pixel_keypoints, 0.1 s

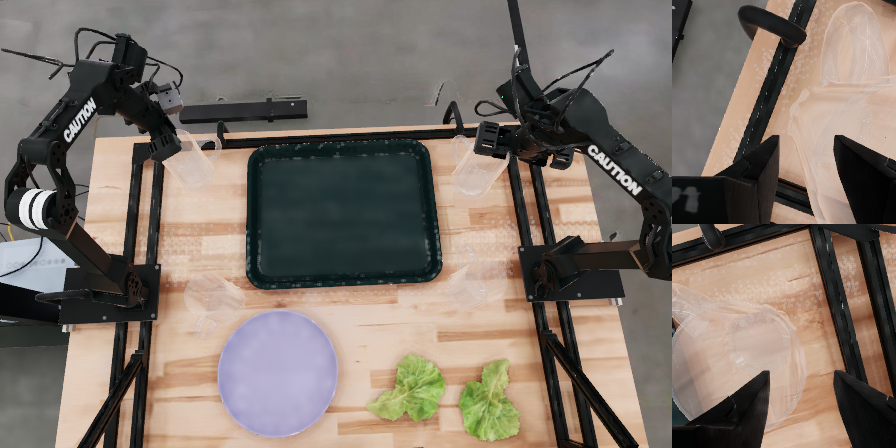R 364 -143 910, 8 8 99, 97 20 -9, 34. L -364 -199 984, 24 21 95, 41 86 -30, 29. Camera 1003, -1 -30 -95

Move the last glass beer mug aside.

R690380532659399528681405529 L295322469335377471328347474
